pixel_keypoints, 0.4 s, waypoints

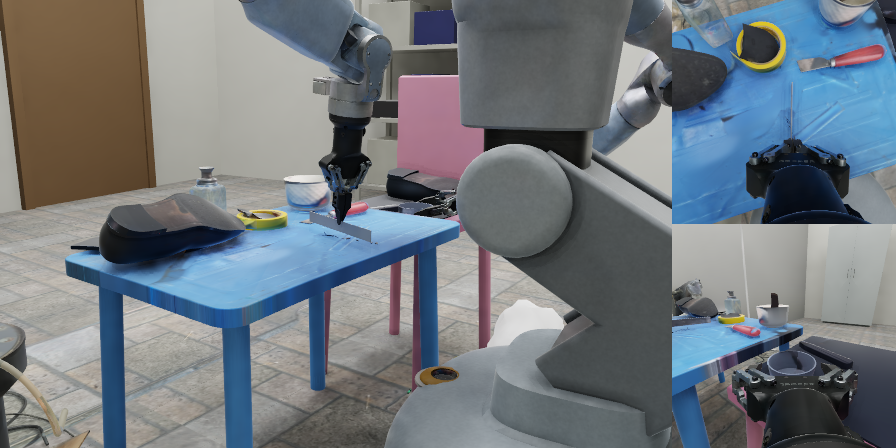R 177 -32 1436, -97 21 9, 4 -22 97, 100. L 7 -8 1105, -9 93 36, 83 -13 53, 3. Camera 274, -1 -98 -22

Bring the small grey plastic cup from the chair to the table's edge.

R627464501576485512573474491 L496397499497493498489495504
